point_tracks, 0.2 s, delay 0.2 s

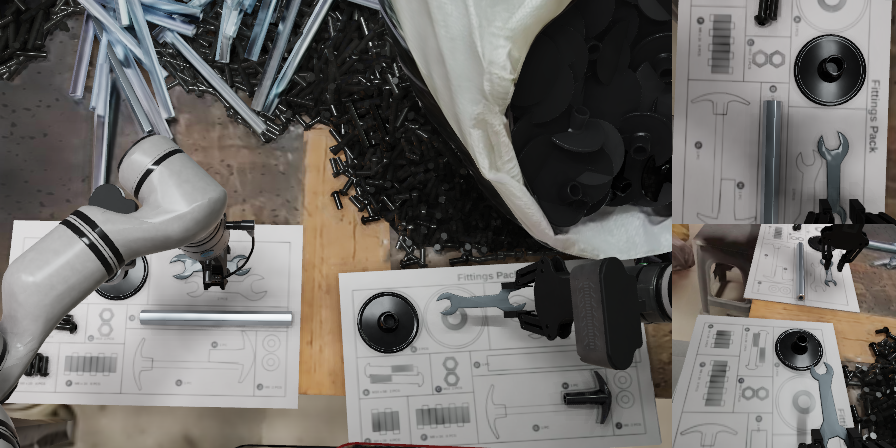R 206 86 952, -55 11 83, -7 -99 8, 26. L -139 45 1013, 0 24 97, -2 -97 24, 21. Camera 1034, 0 -24 -97
0: (601.5, 295.6, 0.852)
1: (517.8, 319.3, 0.950)
2: (514.3, 279.5, 0.954)
10: (206.7, 238.8, 0.897)
11: (222.0, 244.4, 1.018)
12: (221.5, 277.5, 1.009)

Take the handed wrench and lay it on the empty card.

0: (662.1, 305.3, 0.855)
1: (573.8, 312.6, 0.957)
2: (572.1, 295.2, 0.957)
10: (207.1, 238.8, 0.897)
11: (222.6, 244.5, 1.018)
12: (222.1, 277.4, 1.008)
